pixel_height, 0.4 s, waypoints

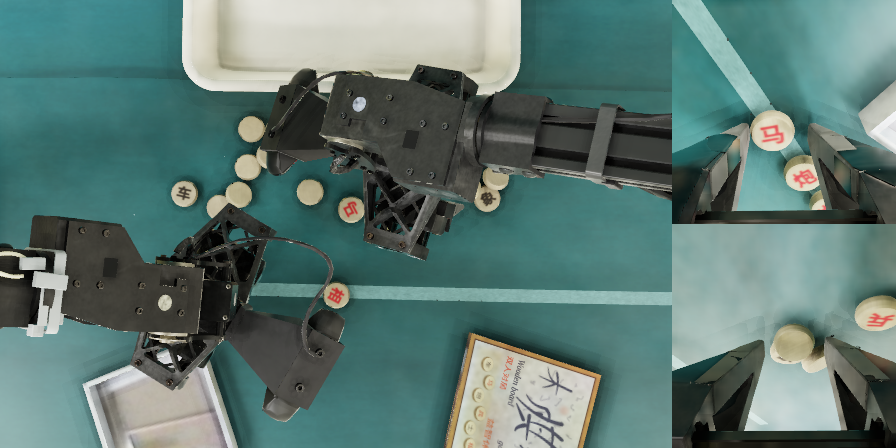R 98 837 83, 44 89 -15, 30 1 96, 33. L -113 850 -14, 1 100 0, -52 1 -86, 31. Camera 863, -1 100 5, 100 1 0

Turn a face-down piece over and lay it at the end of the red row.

R464186014499499499499 L218291013
